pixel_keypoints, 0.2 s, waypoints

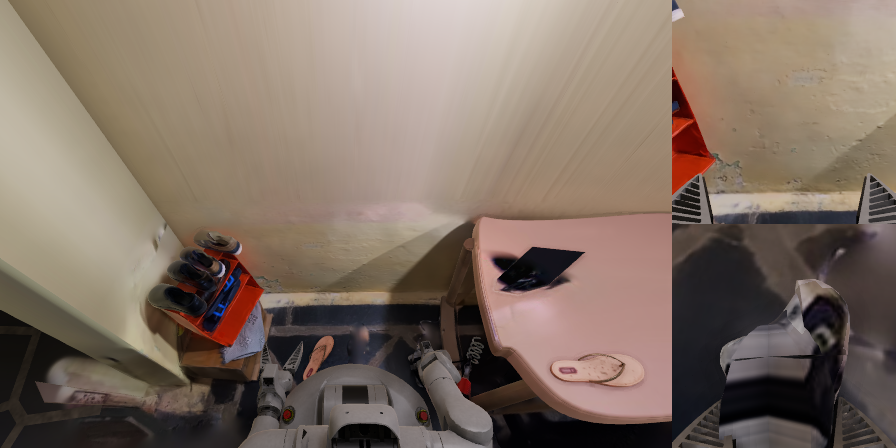R 422 712 1537, -1 47 88, 99 -13 8, 77. L -187 434 1100, 3 -47 88, 100 -1 -4, 118. Camera 1655, -3 -66 -75

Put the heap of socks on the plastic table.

R590709500576714500592710499
